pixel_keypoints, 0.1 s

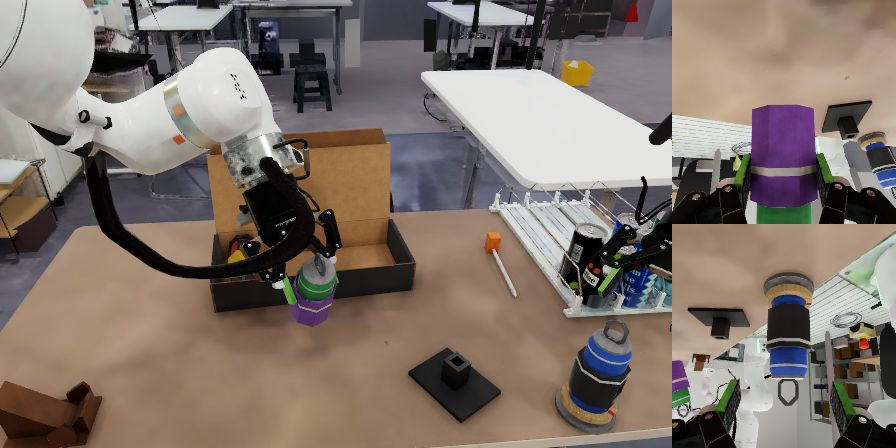R 390 113 618, -62 78 -9, 61 40 -68, 84. L -33 92 670, 38 93 3, 84 -36 41, 57. Camera 564, 0 -86 -52

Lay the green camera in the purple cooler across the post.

R846523500760601498839661503 L443453507480562518458577546
